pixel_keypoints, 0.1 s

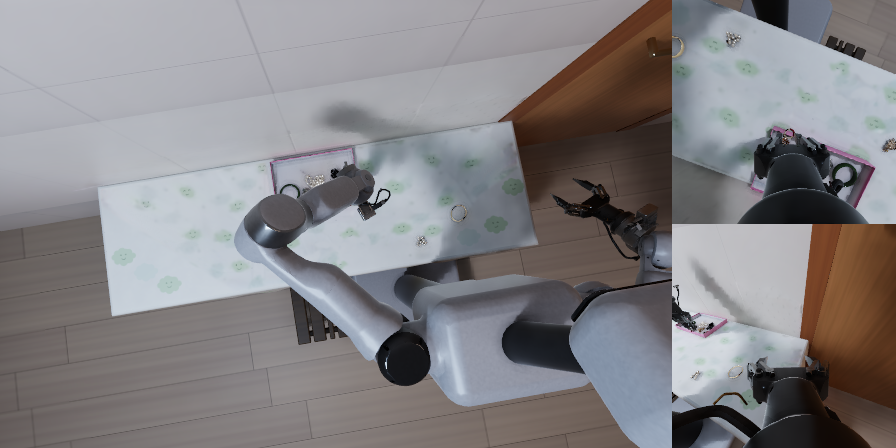R 710 -113 1067, -45 -60 66, 84 -54 8, 88. L 53 -81 1223, -1 7 100, -86 51 -4, 27. Camera 1284, 0 -8 -100

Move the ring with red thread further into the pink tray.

L513455499506466499515458499
